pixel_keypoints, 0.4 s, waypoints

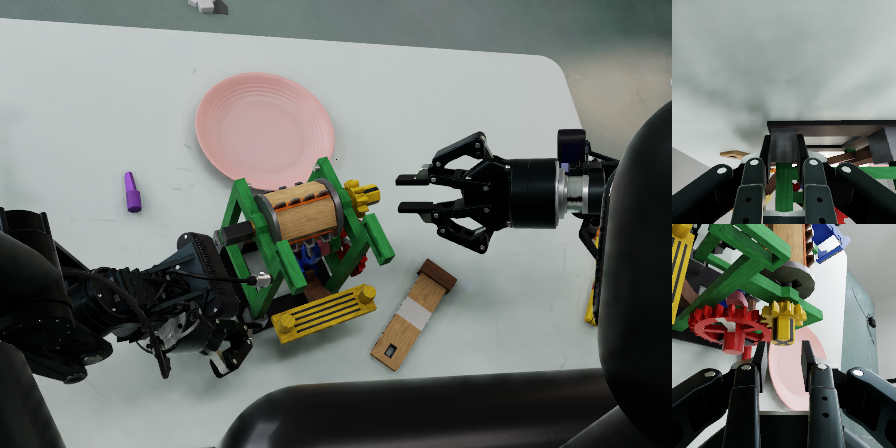R 82 -34 835, -95 -1 32, -11 -92 -37, 30. L -107 113 879, 44 13 89, -40 -86 32, 25. Camera 857, 27 -45 -85

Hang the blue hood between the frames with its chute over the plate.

R680455500574482499570427501 L345629503404620498411652504
